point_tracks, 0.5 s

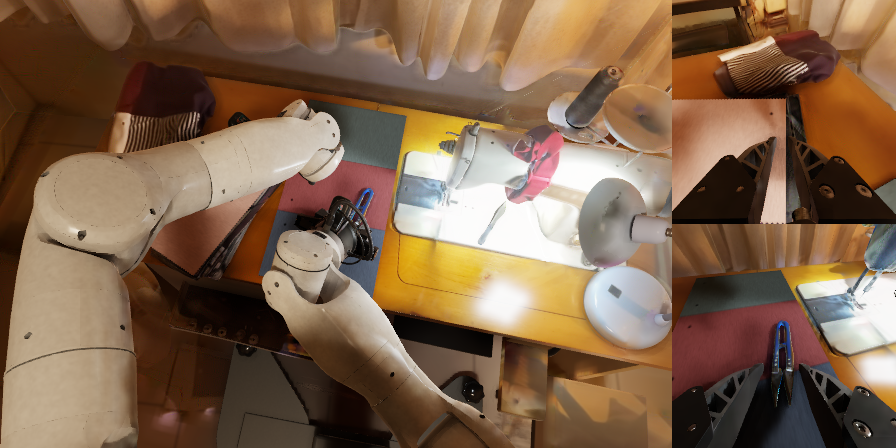R 25 -1 865, 32 -30 90, 90 40 -18, 45. L -178 -116 881, -53 -2 85, 55 -77 32, 15. Camera 800, -1 -40 -92
0: (327.8, 245.6, 0.757)
1: (333.8, 216.1, 0.871)
2: (365.7, 230.3, 0.859)
10: (267.7, 156.0, 0.780)
11: (247.4, 155.6, 0.887)
12: (235.9, 169.3, 0.876)

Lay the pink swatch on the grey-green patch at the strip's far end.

0: (328.6, 246.2, 0.758)
1: (345.4, 221.4, 0.867)
2: (355.2, 225.7, 0.863)
10: (267.7, 156.4, 0.780)
11: (244.9, 158.9, 0.885)
12: (238.5, 166.6, 0.878)
